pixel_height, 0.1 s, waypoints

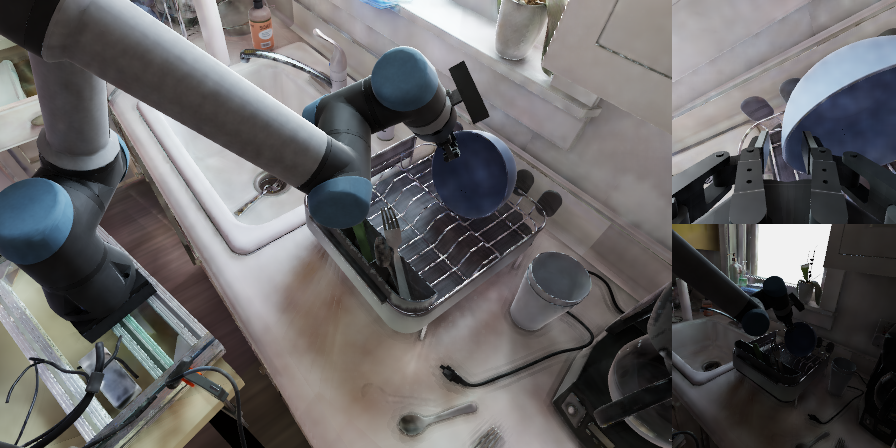R 210 510 596, 44 75 48, 31 37 -87, 30. Camera 683, 0 79 61, 100 0 0

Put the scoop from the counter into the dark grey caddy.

R438141222501500500499
